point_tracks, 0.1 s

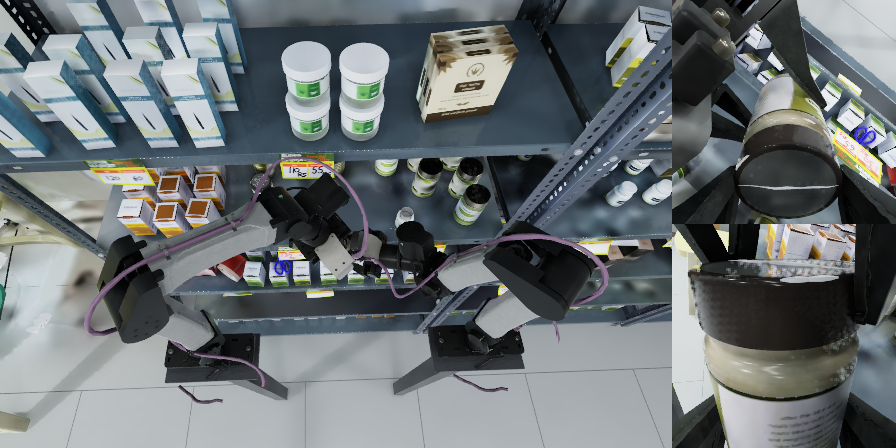R 23 64 879, -90 -10 42, 20 -95 23, 57. L -7 42 820, 34 26 91, -73 68 8, 54. Camera 905, 0 -48 -88
0: (394.0, 257.2, 0.829)
1: (342.3, 266.2, 0.870)
2: (348.6, 235.2, 0.887)
10: (311.4, 229.5, 0.712)
11: (320.7, 253.6, 0.823)
12: (344.8, 231.5, 0.817)

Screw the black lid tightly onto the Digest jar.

0: (394.0, 256.9, 0.828)
1: (342.8, 262.8, 0.871)
2: (348.1, 237.5, 0.885)
10: (311.3, 229.6, 0.712)
11: (322.2, 250.4, 0.824)
12: (343.5, 235.1, 0.816)
